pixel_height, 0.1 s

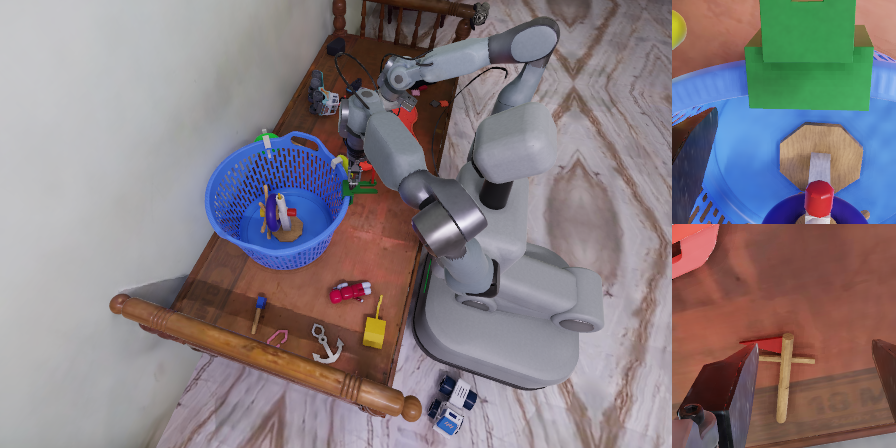R 106 938 963, -35 93 9, -43 -8 -90, 46. L 47 854 675, -7 99 11, 1 11 -99, 75. Camera 1180, 0 86 51, 100 0 0

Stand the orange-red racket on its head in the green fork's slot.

R367132234498506498501 L351178327500500500501
